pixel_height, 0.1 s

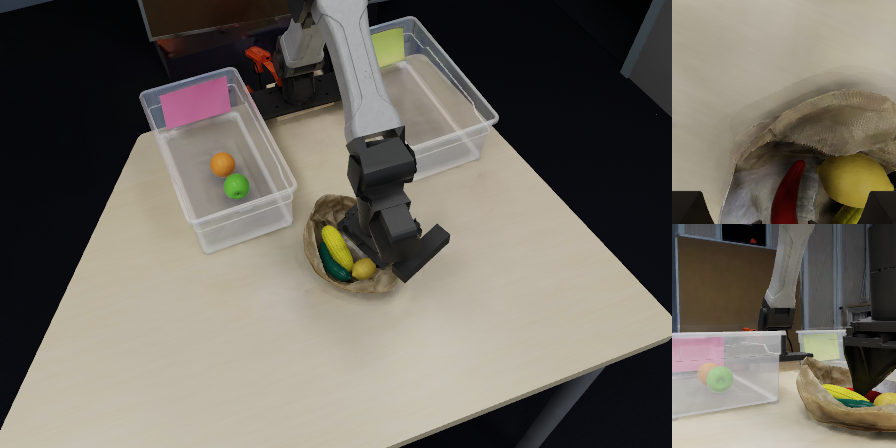R 42 847 605, 9 99 14, -73 16 -66, 34. Camera 880, 0 81 59, 100 0 0

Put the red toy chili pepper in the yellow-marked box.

R363235025499500499499
